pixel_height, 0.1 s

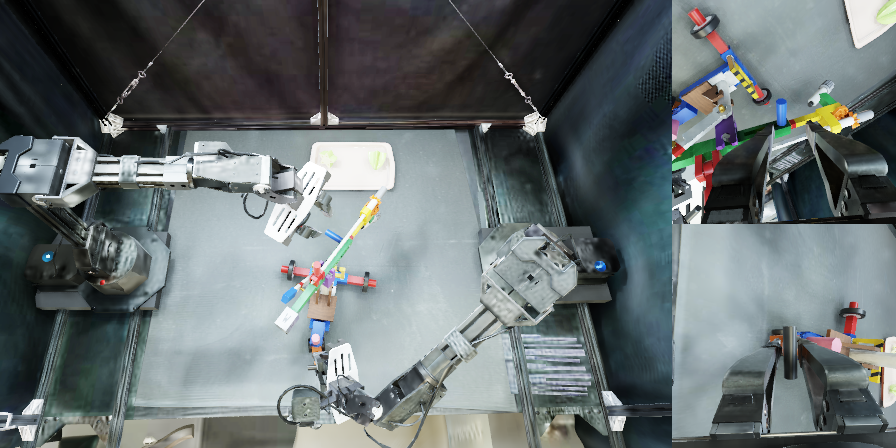R -24 897 104, -54 70 46, -7 -58 81, 11. L -14 747 342, 36 93 9, 51 -28 82, 30. Camera 974, 1 91 42, 100 -2 0

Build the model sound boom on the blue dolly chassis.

R317360078500500500489 L322223228500501500501
